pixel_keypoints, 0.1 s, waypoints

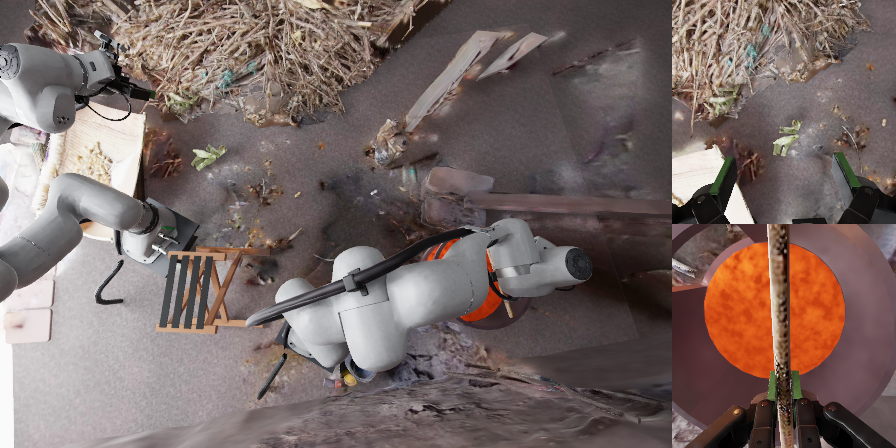R 507 157 1015, -1 21 98, 97 -22 6, 15. L -581 -407 972, 23 -25 94, 88 47 -9, 91. Camera 1424, 0 -21 -98

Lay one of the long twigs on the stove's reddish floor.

R680571519656576518661574516
